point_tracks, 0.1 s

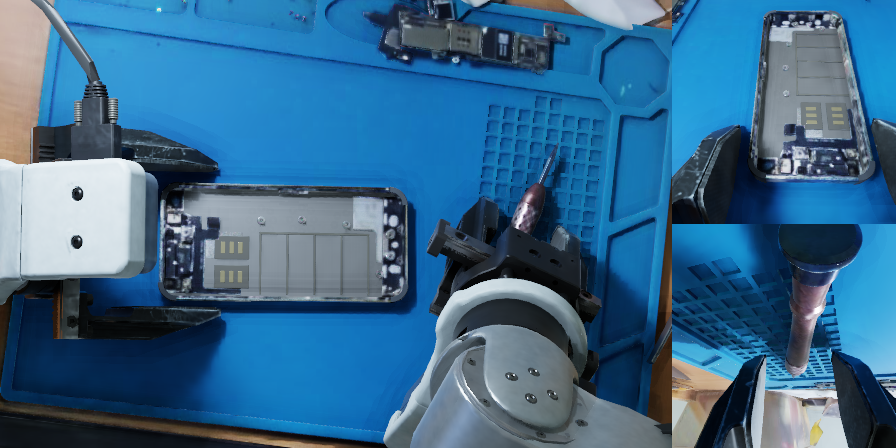R 91 2 710, 16 -46 87, -91 -42 -6, 32. L -67 7 696, 82 5 57, 0 100 -8, 63. Camera 708, 12 -7 -99
0: (509.1, 362.9, 0.605)
1: (569.7, 250.8, 0.712)
2: (474.2, 206.3, 0.709)
10: (-46.9, 225.8, 0.627)
11: (195.5, 325.3, 0.692)
12: (197.1, 151.7, 0.699)

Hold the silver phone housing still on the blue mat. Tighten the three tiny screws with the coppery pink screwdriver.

0: (507.2, 369.9, 0.610)
1: (566.8, 257.3, 0.717)
2: (472.0, 213.6, 0.713)
10: (-45.1, 228.0, 0.629)
11: (196.6, 310.0, 0.695)
12: (197.9, 171.1, 0.701)
